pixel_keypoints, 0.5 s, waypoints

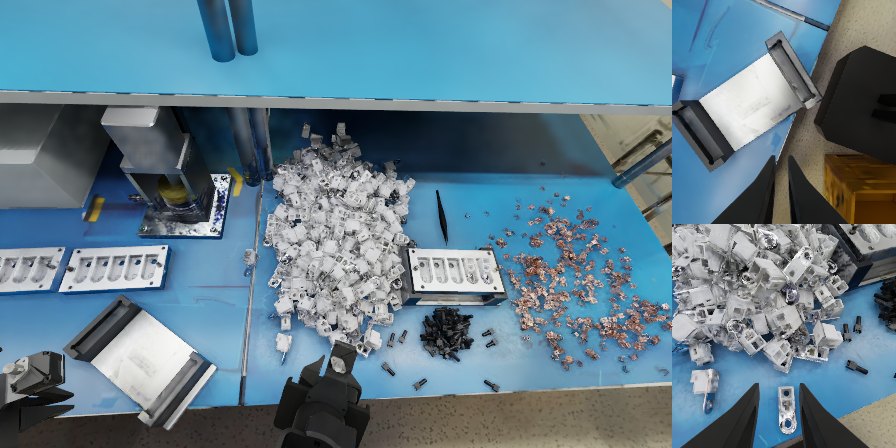R -5 205 442, 15 -23 96, 95 31 -7, 30. L -306 199 343, 24 37 90, 41 80 -44, 9. Camera 553, 8 -50 -86

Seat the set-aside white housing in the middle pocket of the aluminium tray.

R475827533475708526510727526 L101807500224793497224745503
